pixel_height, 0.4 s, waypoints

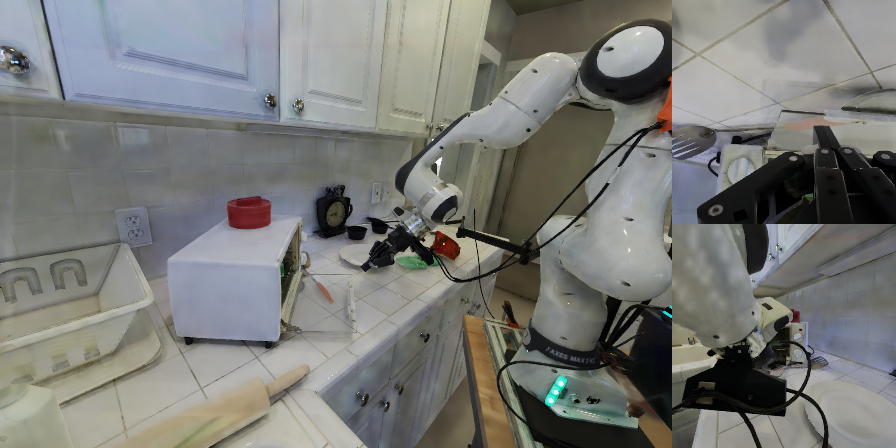R 113 371 741, -71 70 -8, 14 2 -99, 0. Camera 448, 2 30 95, 100 -6 0

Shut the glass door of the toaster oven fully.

R366276042498498499501
